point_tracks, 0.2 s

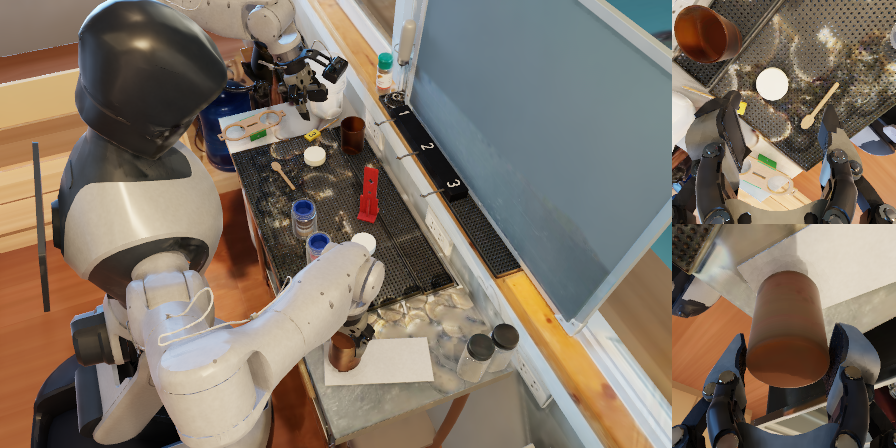R 20 232 1061, -1 61 79, 92 32 -23, 66. L -59 -291 1338, 34 69 64, -40 72 -57, 60. Camera 1082, 0 -62 -78
0: (347.5, 311.1, 0.966)
1: (326.2, 332.3, 1.071)
2: (365.7, 348.1, 1.051)
10: (293.8, 66.7, 1.261)
11: (305.5, 118.2, 1.315)
12: (319.1, 99.3, 1.360)

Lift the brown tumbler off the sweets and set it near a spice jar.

0: (364.2, 307.3, 0.952)
1: (351.3, 333.3, 1.052)
2: (372.1, 341.9, 1.040)
10: (293.8, 66.7, 1.262)
11: (305.4, 118.3, 1.315)
12: (319.2, 99.2, 1.361)
